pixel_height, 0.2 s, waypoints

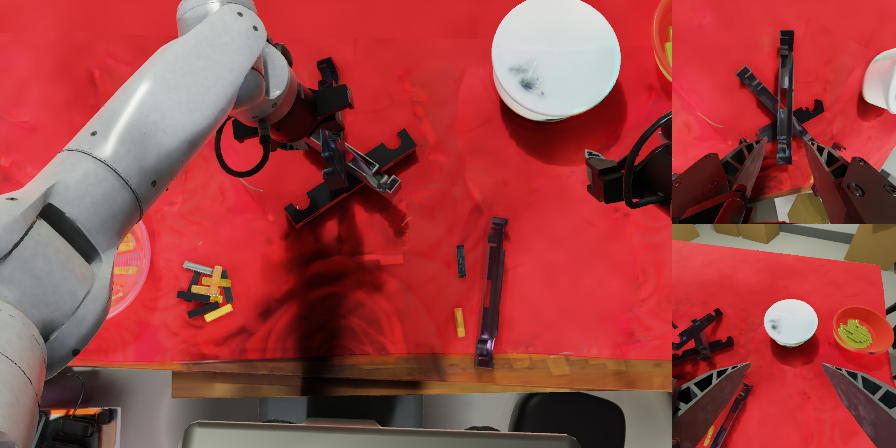R 315 871 250, -15 81 57, 97 2 24, 82. L -17 976 282, 35 93 -8, 93 -33 18, 43. Camera 1086, 0 98 19, 100 0 0

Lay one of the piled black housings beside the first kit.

L331154087497501502499
